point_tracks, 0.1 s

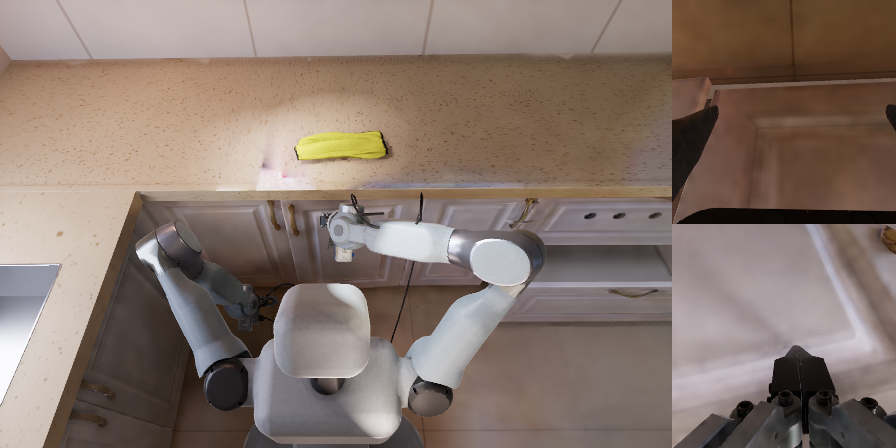R -17 -22 1204, -18 -13 98, -98 -4 -18, 0. L -284 290 1504, 3 14 99, -100 -2 4, 101. Camera 1532, -2 -55 -83
0: (337.6, 221.5, 1.086)
1: (333.8, 217.0, 1.205)
2: (327.3, 216.7, 1.202)
10: (254.2, 301.4, 1.385)
11: (246.1, 299.3, 1.506)
12: (277.5, 300.2, 1.501)

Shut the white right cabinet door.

0: (337.6, 217.3, 1.095)
1: (333.9, 212.9, 1.214)
2: (327.5, 212.5, 1.210)
10: (254.3, 301.4, 1.385)
11: (246.2, 299.3, 1.506)
12: (277.5, 300.2, 1.501)
